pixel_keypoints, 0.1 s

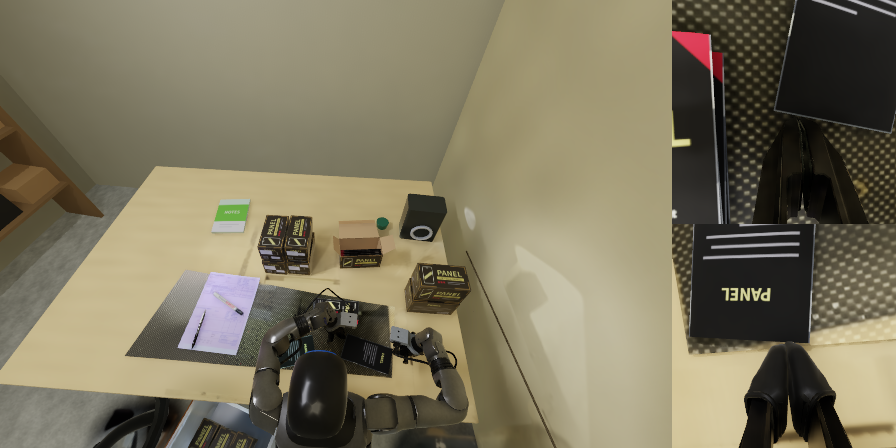R 206 452 963, -55 56 62, 24 -60 76, 0. L 28 408 997, 43 73 53, -12 63 -77, 0. Camera 1042, 2 -64 -77

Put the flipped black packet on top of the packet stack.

R582676496556695495556687495 L495640493509671491510664491
